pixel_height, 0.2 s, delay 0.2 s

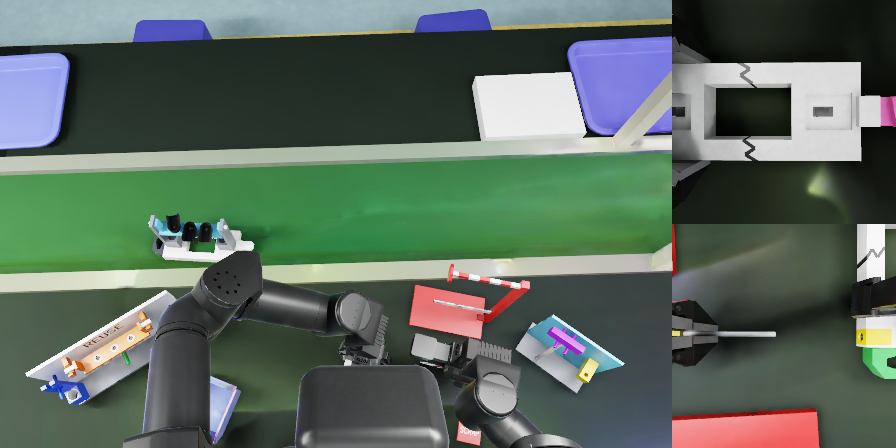R 242 1231 151, -9 100 2, 27 0 96, 5. L 44 1252 176, -2 100 -8, -96 1 28, 80. Camera 1252, -2 92 38, 100 2 0

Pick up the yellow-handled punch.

R451370011500500501495 L361361000499499501458
